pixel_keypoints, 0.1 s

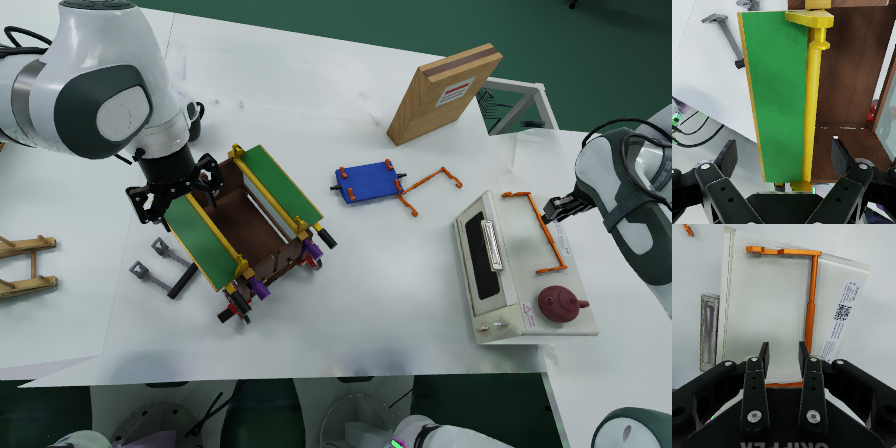R 500 -15 782, -10 44 89, 97 -16 18, 34. L -263 -13 619, -4 64 77, 75 -49 45, 85. Camera 868, 19 -42 -89

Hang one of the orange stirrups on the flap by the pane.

R759452510709494511732488509 L334414500382470500328511500
